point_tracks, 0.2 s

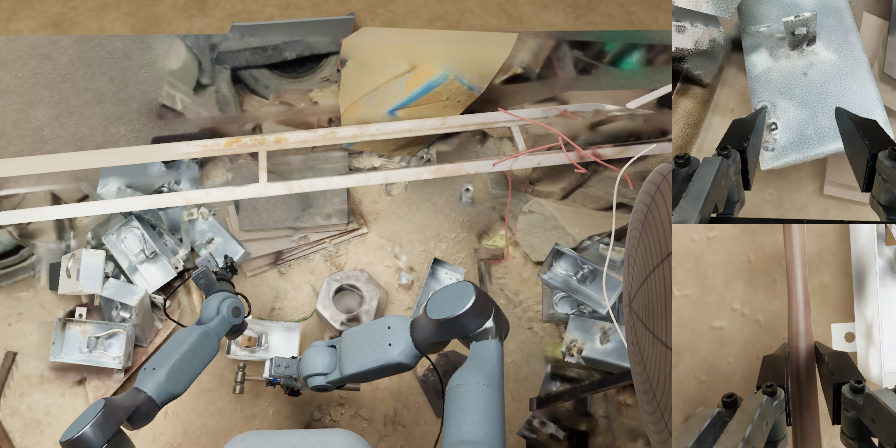R -134 396 1438, -36 34 87, 8 -92 39, 18. L -315 100 1529, -22 -33 92, 82 -57 -1, 45. Camera 1546, 2 -39 -92
0: (297.0, 375.7, 1.333)
1: (282.1, 388.5, 1.431)
2: (283.8, 373.1, 1.445)
10: (220.3, 280.1, 1.419)
11: (228.9, 254.3, 1.529)
12: (208.9, 268.1, 1.529)

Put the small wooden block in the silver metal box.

0: (296.0, 379.0, 1.350)
1: (281.8, 387.8, 1.451)
2: (282.7, 379.7, 1.458)
10: (219.3, 274.9, 1.428)
11: (226.3, 248.8, 1.537)
12: (207.1, 264.0, 1.538)
